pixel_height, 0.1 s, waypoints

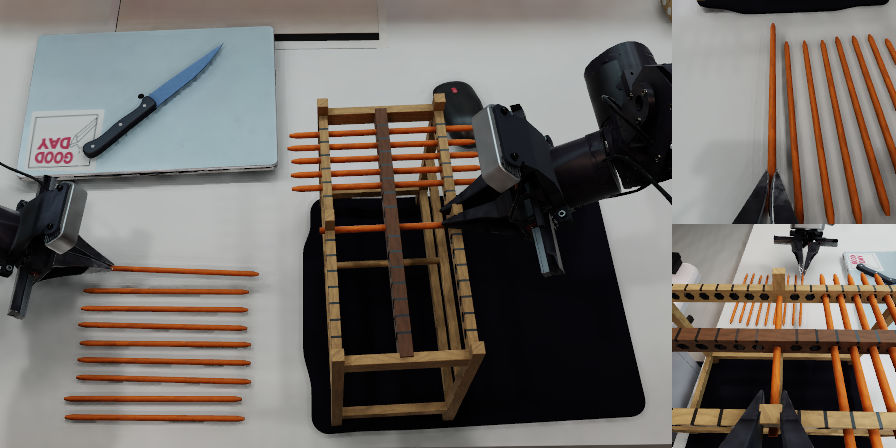R 116 629 367, -86 51 -6, -7 1 100, 12. L -265 796 397, 79 61 -2, -2 0 -100, 5. Camera 830, 0 87 49, 100 -1 0

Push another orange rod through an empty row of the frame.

R456215201499501500488 L076220154511495496495
